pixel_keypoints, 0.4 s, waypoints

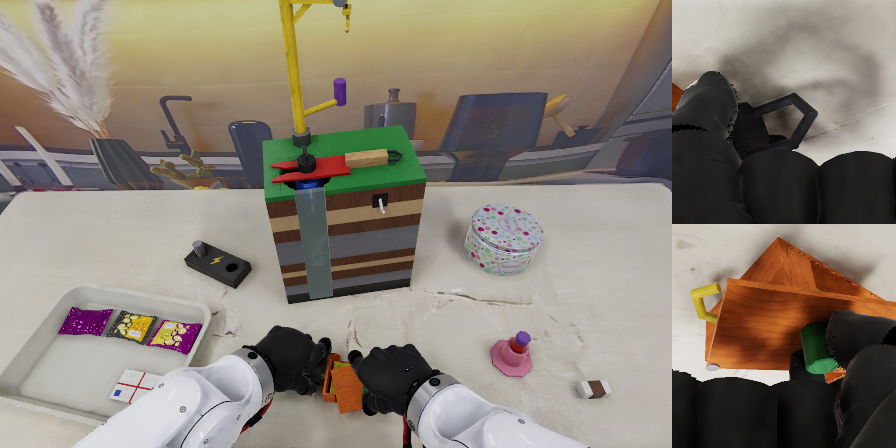R 40 250 626, -48 61 63, 0 72 -69, 11, tips -25 -132 204, -14 -142 197, -30 -119 117, -5 -123 123, 0 -119 94. L -37 248 675, 49 65 58, 15 -72 68, 25, tips -4 122 219, 1 151 207, -11 112 130, -3 124 111, 16 121 105. Camera 673, -4 -69 -72

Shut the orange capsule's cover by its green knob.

R566696504518723504517742517t500499500i500499500m500500500l500500500 L436671500479715488476733513t500500500i500500500
